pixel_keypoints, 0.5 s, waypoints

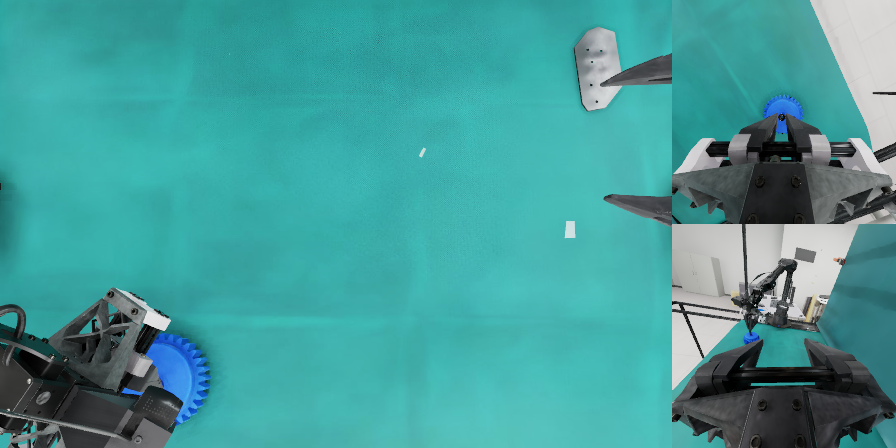R 187 -55 405, -100 1 4, -1 -100 2, 70. L -171 152 565, 32 34 89, -51 85 -14, 11. Camera 686, -1 -20 -98

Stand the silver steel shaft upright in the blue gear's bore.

R910371499 L219728505309768503322740500
